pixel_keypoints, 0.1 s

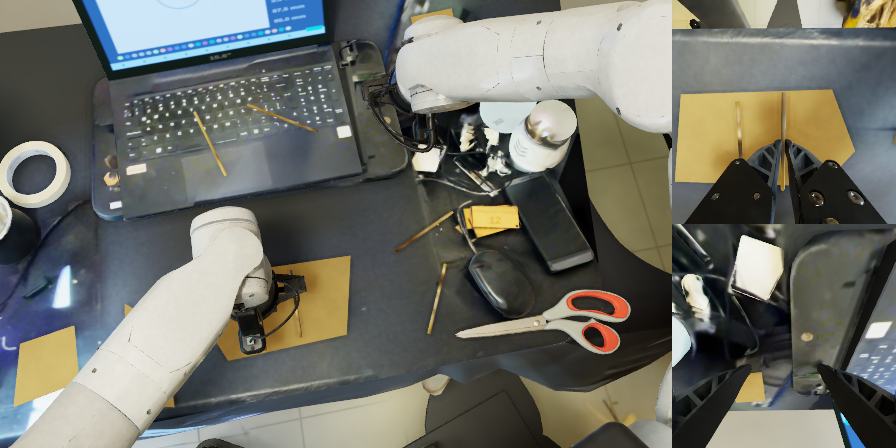R 107 -203 1037, -5 -5 100, -99 13 -4, 82. L -110 117 960, 0 33 94, -98 16 -6, 3. Camera 965, 0 -33 -94

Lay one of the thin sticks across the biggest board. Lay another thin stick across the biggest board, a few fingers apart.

R604237524621248520555259520 L414591501417624501430619501
